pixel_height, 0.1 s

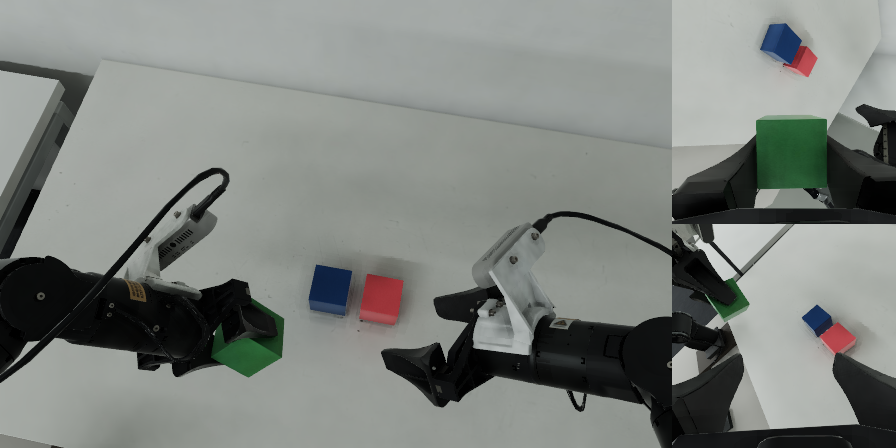R 86 545 121, -71 65 27, 63 42 65, 88. L -93 556 121, 62 78 3, 74 -60 30, 48. Camera 750, 0 91 41, 100 0 0

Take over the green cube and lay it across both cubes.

R422352238490515517501 L255349227479486483457
